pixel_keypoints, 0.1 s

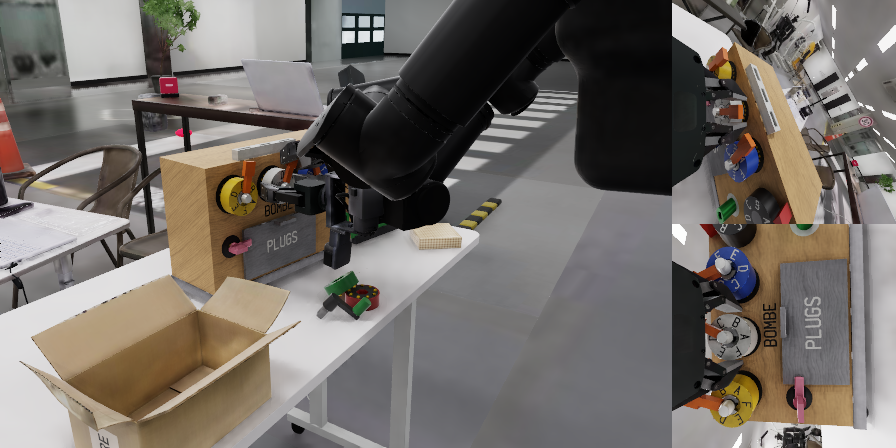R -109 -74 1061, -76 -22 61, -65 26 -72, 76. L -78 -123 1046, -80 22 56, 60 17 78, 36. Camera 500, 0 -94 -33

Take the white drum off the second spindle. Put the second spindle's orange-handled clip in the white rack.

R489459498454438485433447513 L510374500462405487455401513
